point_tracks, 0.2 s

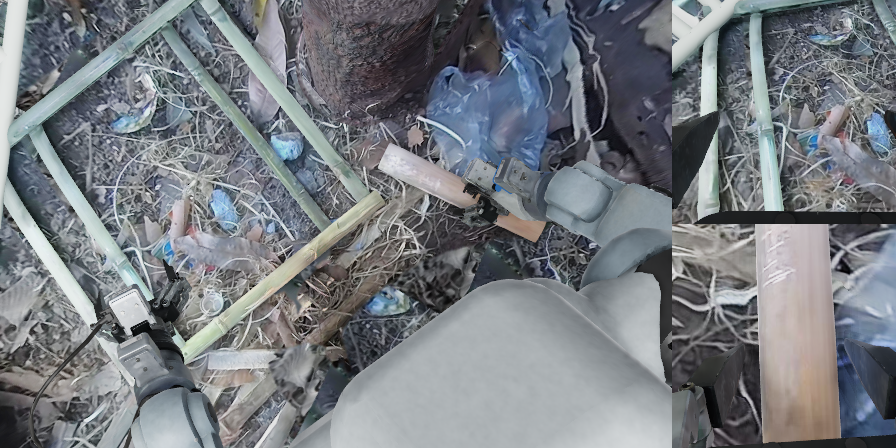R 215 -53 1468, -45 -5 89, 43 -89 16, 67. L -299 76 1241, -36 -58 73, 88 -46 6, 101. Camera 1452, 0 -17 -98
0: (502.8, 194.9, 1.361)
1: (449.4, 215.5, 1.461)
2: (469.9, 171.3, 1.476)
10: (148.3, 331.1, 1.154)
11: (169.3, 256.6, 1.245)
12: (94.9, 295.3, 1.237)

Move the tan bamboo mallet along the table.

0: (512.1, 195.7, 1.341)
1: (454.5, 222.4, 1.439)
2: (480.6, 166.0, 1.457)
